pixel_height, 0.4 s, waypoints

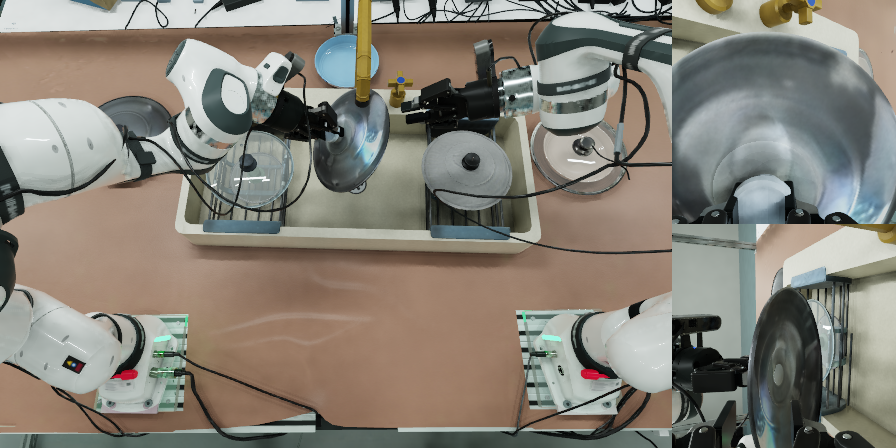R 139 704 479, -93 36 4, 36 93 -2, 43. L -17 760 465, 71 70 4, 70 -71 -2, 32. Camera 1035, -2 95 32, 100 2 0

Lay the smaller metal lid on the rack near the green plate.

R467116323499499478532 L284124301495504559468
